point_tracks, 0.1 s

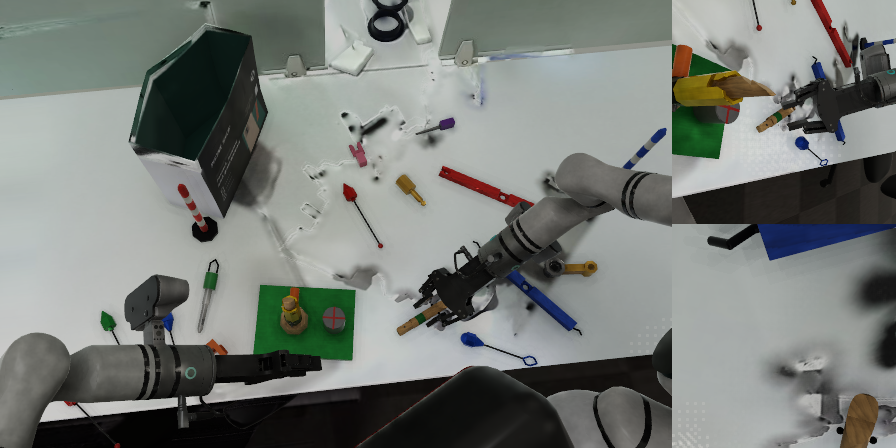R 150 140 998, -60 60 53, 52 80 -31, 31. L -43 180 783, 78 11 61, 61 -37 -70, 30. Camera 1017, 0 -36 -93
0: (483.6, 269.3, 0.935)
1: (420.3, 297.5, 1.006)
2: (438.2, 324.2, 0.990)
10: (216.4, 369.6, 0.709)
11: (313.4, 362.5, 0.765)
12: (290.9, 370.8, 0.800)

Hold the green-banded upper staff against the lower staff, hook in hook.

0: (479.3, 273.1, 0.942)
1: (416.8, 301.3, 1.013)
2: (434.4, 327.4, 0.997)
10: (216.2, 369.6, 0.709)
11: (313.5, 362.3, 0.764)
12: (290.5, 370.8, 0.800)
